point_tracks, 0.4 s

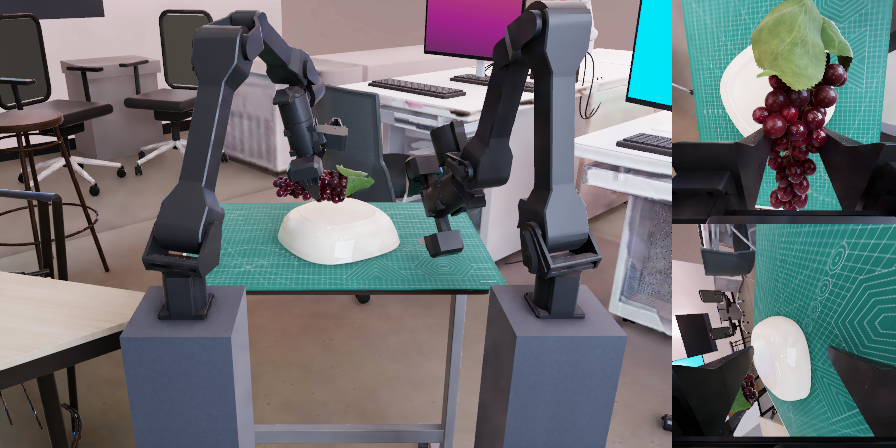R 153 -14 1177, -31 29 91, 23 95 -22, 86. L -39 -71 1219, 23 86 46, -3 47 -88, 41. Camera 509, 0 -93 -37
0: (446.6, 196.0, 1.068)
1: (409.8, 190.7, 1.188)
2: (424.1, 243.6, 1.165)
10: (300.5, 131.4, 1.164)
11: (315.5, 194.7, 1.193)
12: (317.2, 181.6, 1.246)

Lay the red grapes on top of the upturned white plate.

0: (454.6, 191.1, 1.069)
1: (420.1, 185.0, 1.192)
2: (432.6, 238.0, 1.168)
10: (309.2, 129.7, 1.177)
11: (324.1, 191.1, 1.210)
12: (324.8, 180.7, 1.254)
